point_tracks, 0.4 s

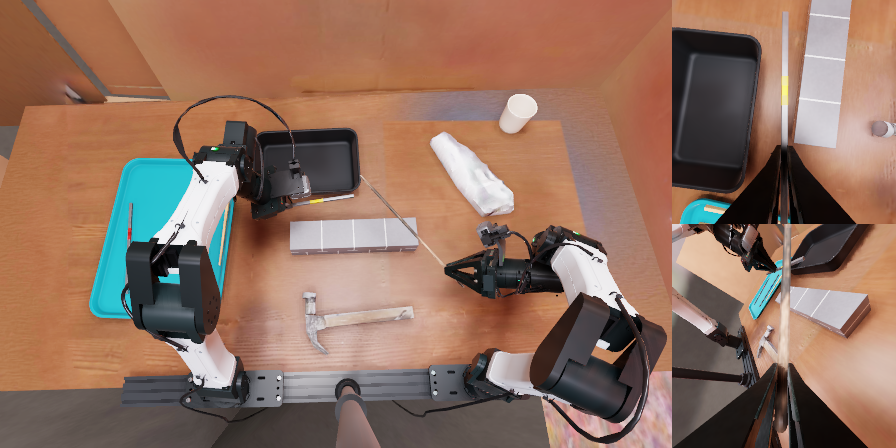R 232 91 781, -87 -1 49, 47 -28 83, 11. L -108 -45 867, 46 23 86, 15 93 -34, 7. Camera 913, -1 -35 -94
0: (517.5, 274.1, 0.722)
1: (449.9, 272.5, 0.768)
2: (453.4, 266.6, 0.794)
10: (252.5, 186.9, 0.764)
11: (288.0, 209.3, 0.862)
12: (286.7, 198.3, 0.871)

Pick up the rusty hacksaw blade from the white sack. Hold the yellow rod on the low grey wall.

0: (511.4, 268.5, 0.729)
1: (446.3, 272.8, 0.783)
2: (448.3, 267.6, 0.798)
10: (226.8, 183.7, 0.787)
11: (264.6, 207.7, 0.882)
12: (264.8, 199.7, 0.889)
